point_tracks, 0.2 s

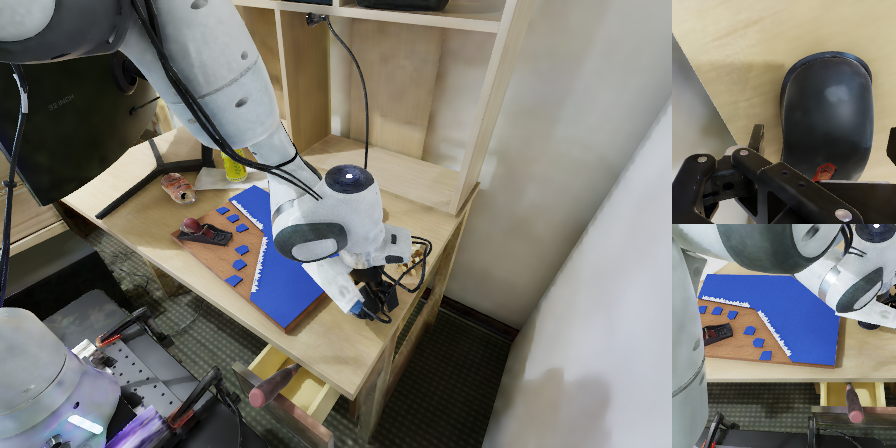R 79 160 727, 18 66 73, -58 -53 62, 88. Camera 616, -1 -76 -65
0: (365.5, 265.3, 0.640)
1: (388.3, 313.4, 0.694)
2: (356.6, 280.9, 0.761)

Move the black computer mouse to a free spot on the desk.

0: (366.1, 265.8, 0.641)
1: (389.0, 313.7, 0.695)
2: (357.2, 281.1, 0.762)
